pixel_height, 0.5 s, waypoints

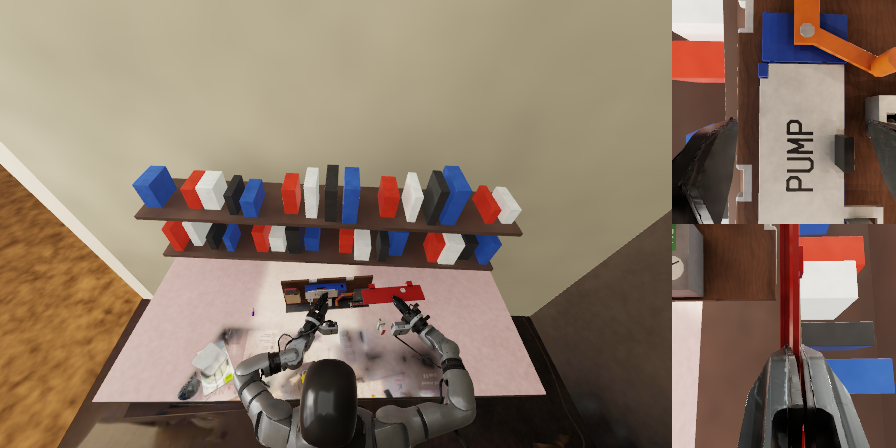R 232 820 434, -58 0 81, 1 -100 1, 3. L -10 882 456, 45 1 89, 1 100 -2, 73. Camera 1021, 2 72 70, 100 -3 0

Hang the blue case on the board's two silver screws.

R395299201500500500497 L327304136500500501501
